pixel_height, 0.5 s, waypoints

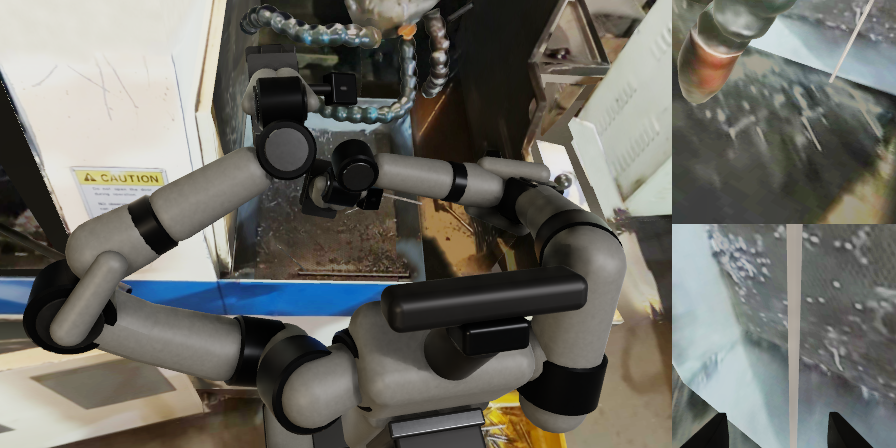R 21 838 564, -18 67 72, -18 69 -70, 35. L -50 593 529, -9 84 54, 11 54 -83, 89. Camera 965, 6 87 48, 100 -7 0

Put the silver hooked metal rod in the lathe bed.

R313181119499500499499
